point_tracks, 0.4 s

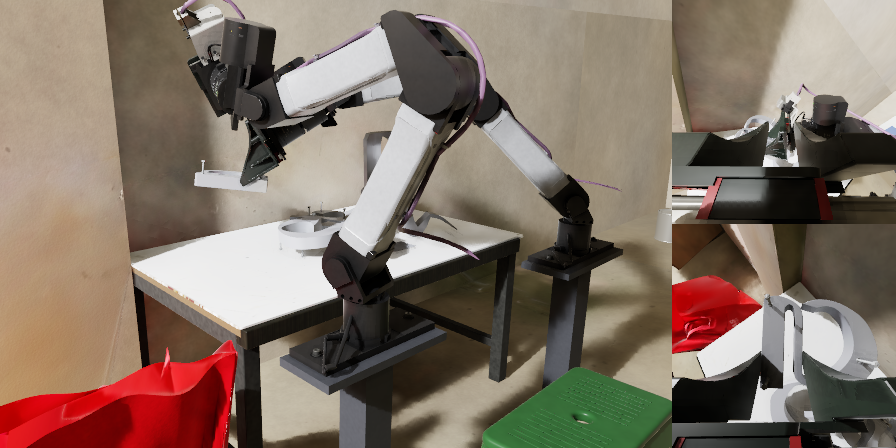R -174 -91 1158, -84 54 -3, -12 -12 99, 60. L -177 -231 1033, -27 -41 87, 89 -45 6, 39. Camera 378, 0 -96 -26
0: (298.0, 142.7, 1.162)
1: (244.4, 177.3, 1.118)
2: (245.6, 175.4, 1.197)
10: (241.9, 105.8, 0.928)
11: (247.8, 81.0, 1.035)
12: (216.5, 96.3, 1.031)

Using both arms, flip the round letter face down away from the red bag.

0: (282.3, 167.2, 1.171)
1: (229.4, 202.0, 1.152)
2: (229.7, 198.0, 1.189)
10: (241.8, 92.1, 0.918)
11: (248.2, 65.7, 1.022)
12: (215.9, 80.2, 1.019)
